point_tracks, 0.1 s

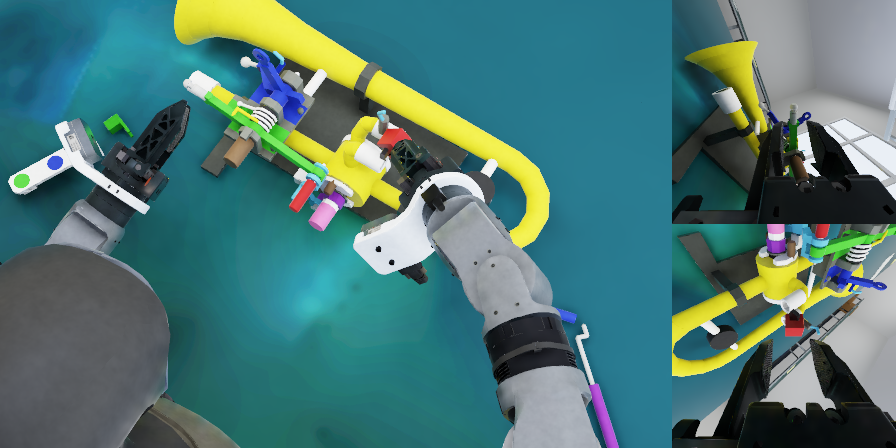R 78 -60 855, -21 -46 86, -63 -61 -48, 38. L -165 -118 902, 58 -81 9, 5 -8 -100, 25. Camera 949, 0 -36 -93
0: (455.3, 218.5, 0.752)
1: (431.9, 182.1, 0.869)
2: (397.2, 143.7, 0.841)
10: (107.5, 203.2, 0.891)
11: (174.4, 105.4, 0.880)
12: (180.2, 114.3, 0.924)

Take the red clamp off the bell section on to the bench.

0: (456.6, 216.1, 0.750)
1: (432.3, 178.8, 0.867)
2: (398.2, 139.8, 0.838)
10: (107.6, 203.0, 0.891)
11: (174.6, 105.2, 0.879)
12: (180.4, 114.1, 0.924)
